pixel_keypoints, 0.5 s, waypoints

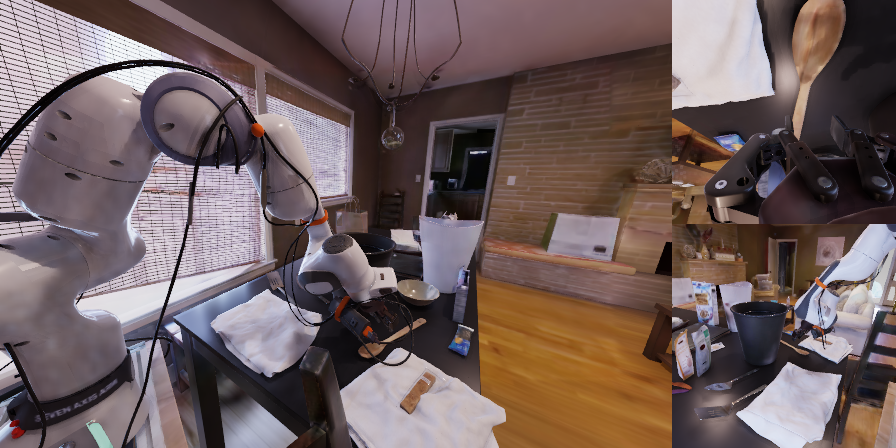R 150 302 649, 44 76 48, -59 -16 79, 46. Camera 510, 1 -98 -22

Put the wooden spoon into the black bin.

R540638543562677544546658541
